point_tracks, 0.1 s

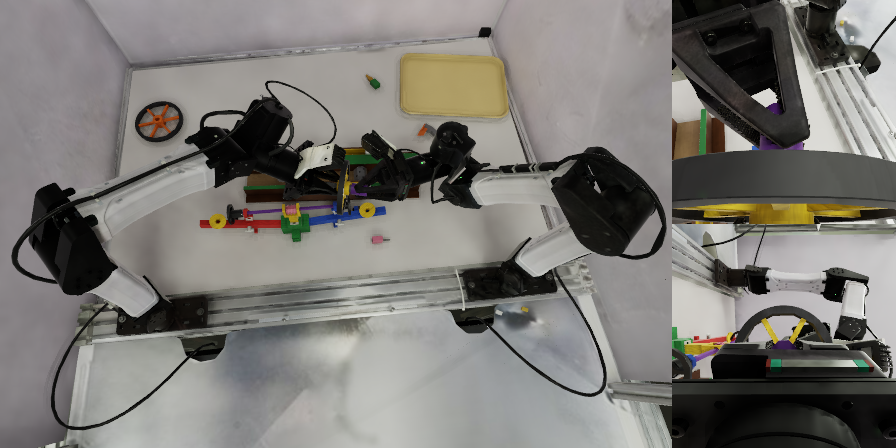R 49 -66 727, -94 33 -11, -2 -36 -93, 21. L -3 -73 732, 84 31 45, -16 93 -35, 26. Camera 885, -2 -36 -93
0: (417.5, 170.6, 0.740)
1: (360.7, 194.6, 0.746)
2: (361.6, 185.3, 0.708)
10: (278.9, 163.2, 0.678)
11: (332.5, 197.2, 0.724)
12: (336.2, 176.2, 0.740)

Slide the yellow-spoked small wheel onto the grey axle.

0: (417.5, 170.6, 0.739)
1: (360.9, 192.3, 0.736)
2: (361.3, 187.7, 0.718)
10: (282.3, 162.4, 0.674)
11: (337.3, 190.5, 0.723)
12: (339.0, 181.3, 0.730)
